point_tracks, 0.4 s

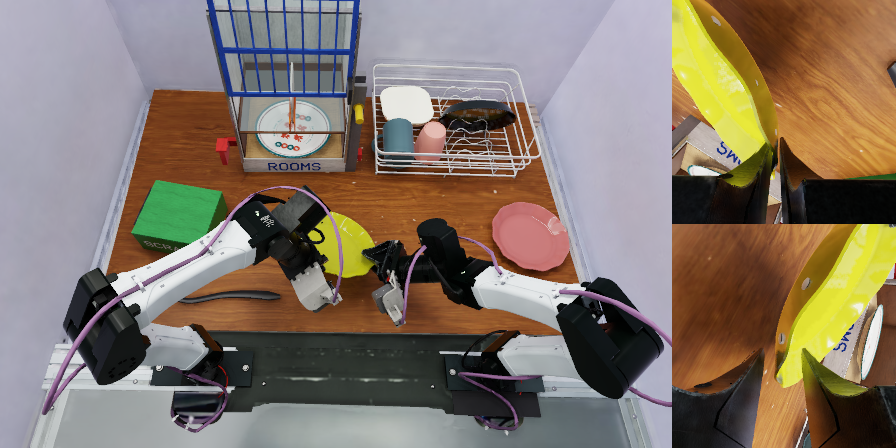R 71 79 941, -88 9 47, -37 -77 -53, 30. L -67 58 887, 29 33 90, -81 59 4, 4. Camera 934, 5 -48 -87
0: (421.8, 256.9, 0.884)
1: (372.1, 268.2, 0.954)
2: (364.7, 251.7, 0.928)
10: (280.1, 233.9, 0.780)
11: (298.9, 255.4, 0.888)
12: (308.5, 248.5, 0.887)

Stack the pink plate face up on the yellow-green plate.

0: (429.3, 261.0, 0.880)
1: (380.4, 275.9, 0.950)
2: (371.9, 259.1, 0.927)
10: (280.2, 233.7, 0.779)
11: (299.9, 253.9, 0.888)
12: (307.7, 248.2, 0.887)
